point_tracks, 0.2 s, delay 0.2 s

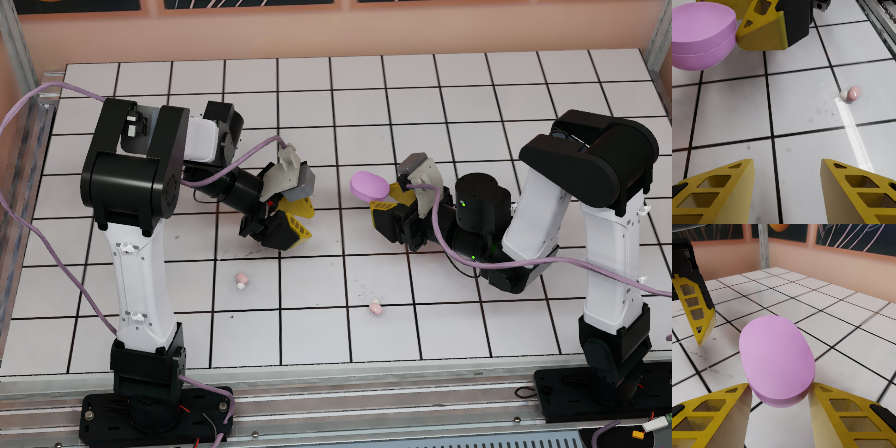R 74 -36 1410, -75 -36 56, 64 -59 48, 36. L -46 0 1397, 81 43 40, -8 76 -65, 35. Camera 1124, 0 -67 -74
0: (451.2, 228.7, 1.343)
1: (373.7, 210.7, 1.397)
2: (396.9, 189.0, 1.424)
10: (235.3, 187.8, 1.350)
11: (302.7, 238.1, 1.379)
12: (306.6, 209.6, 1.415)

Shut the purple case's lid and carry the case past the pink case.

0: (491.3, 213.4, 1.352)
1: (418.4, 196.1, 1.420)
2: (437.6, 176.9, 1.437)
10: (235.5, 185.1, 1.348)
11: (303.1, 235.7, 1.377)
12: (307.1, 207.1, 1.413)
